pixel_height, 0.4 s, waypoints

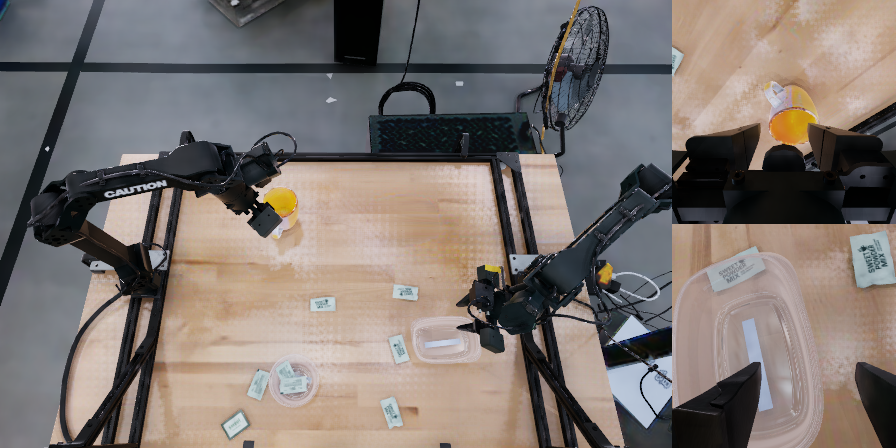R 280 967 223, -62 78 -4, 14 16 98, 49. L -174 857 430, 19 97 18, -69 0 72, 49. Camera 1039, 0 91 42, 100 0 0

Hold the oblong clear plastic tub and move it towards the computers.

R460317056500500499484 L256210182500500500501
